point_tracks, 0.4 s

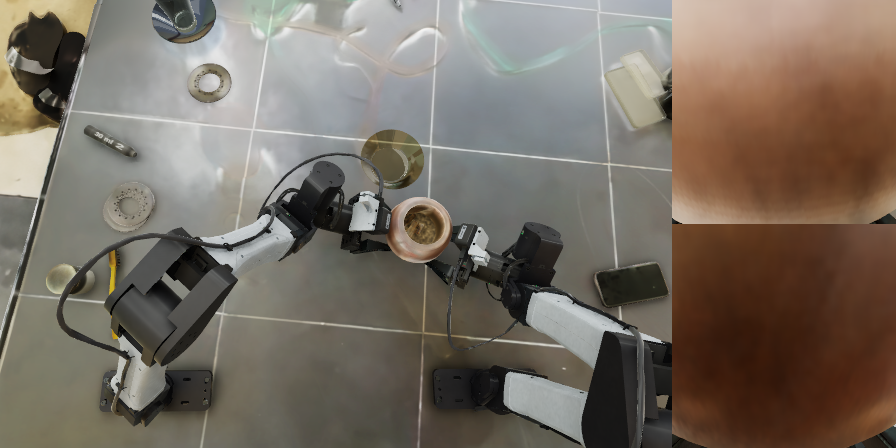R 181 40 724, -86 -34 37, 44 -86 24, 60. L 109 16 726, 93 24 28, -17 95 -25, 61. Camera 772, 3 -22 -97
0: (492.5, 268.2, 0.679)
1: (421.3, 262.9, 0.715)
2: (437.1, 226.8, 0.734)
10: (334.5, 216.7, 0.692)
11: (389.1, 252.3, 0.716)
12: (394.8, 212.4, 0.736)

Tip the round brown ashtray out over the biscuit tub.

0: (493.1, 241.2, 0.630)
1: (417.7, 244.8, 0.636)
2: (425.9, 207.7, 0.675)
10: (333.1, 198.2, 0.633)
11: (392.1, 244.4, 0.629)
12: (401.0, 206.2, 0.668)
